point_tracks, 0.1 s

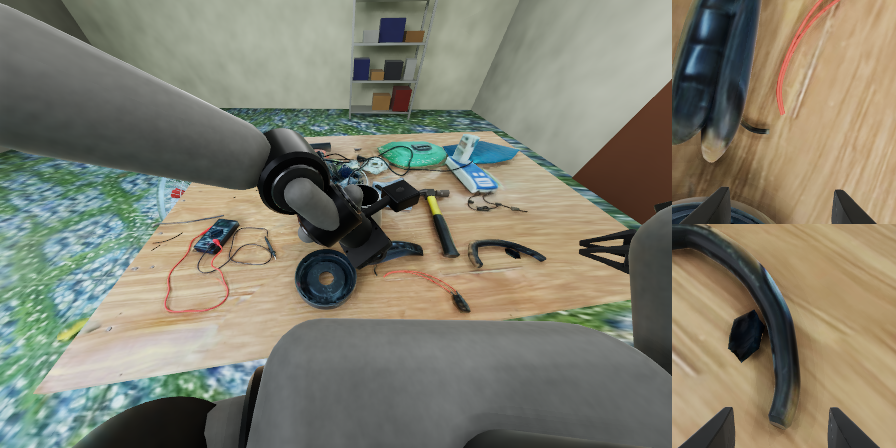R 591 56 442, -62 -4 79, 68 -53 51, 32. L 76 50 367, 51 42 75, 41 65 -64, 36. Base. Camera 449, -1 -70 -71
0: (695.5, 256.9, 0.348)
1: (587.3, 254.7, 0.428)
2: (587.3, 241.5, 0.455)
10: (346.4, 223.3, 0.277)
11: (383.1, 260.5, 0.349)
12: (367.7, 239.4, 0.385)
base: (0.000, 0.000, 0.000)

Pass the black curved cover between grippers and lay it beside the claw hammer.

done
